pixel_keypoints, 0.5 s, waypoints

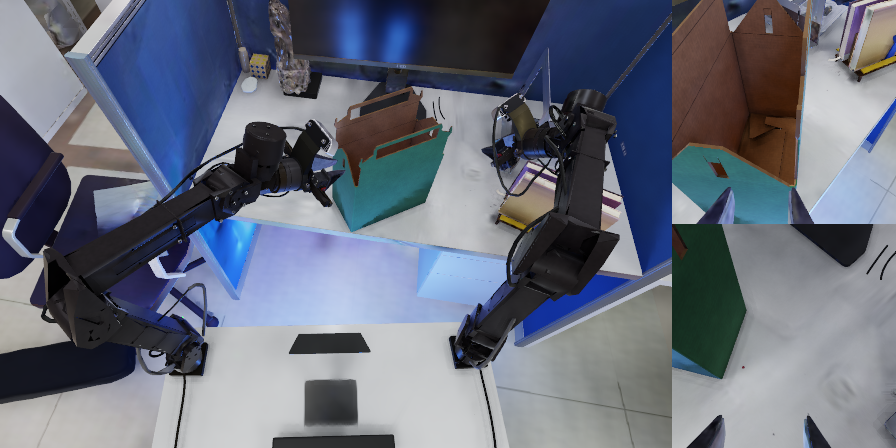R 347 -171 835, -44 -14 89, 79 -54 30, 39. L -2 -111 743, 76 -21 61, 53 74 -41, 28. Camera 858, 1 -50 -86

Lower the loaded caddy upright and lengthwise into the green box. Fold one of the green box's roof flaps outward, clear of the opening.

R756389334702387384736389359 L464414496521432495509403501
